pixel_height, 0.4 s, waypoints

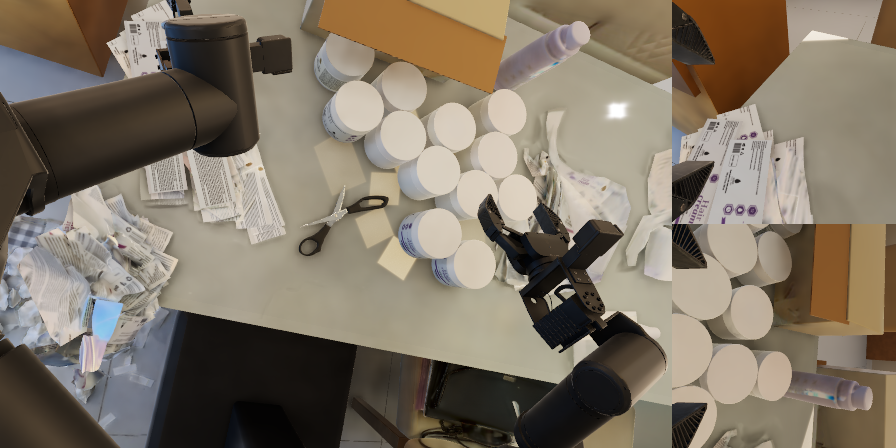R 542 655 112, 8 59 80, 100 1 -10, 108. L -30 712 357, -16 78 60, 19 62 -76, 87. Camera 866, 30 95 8, 95 -30 0

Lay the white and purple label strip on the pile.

L185034171503500499521
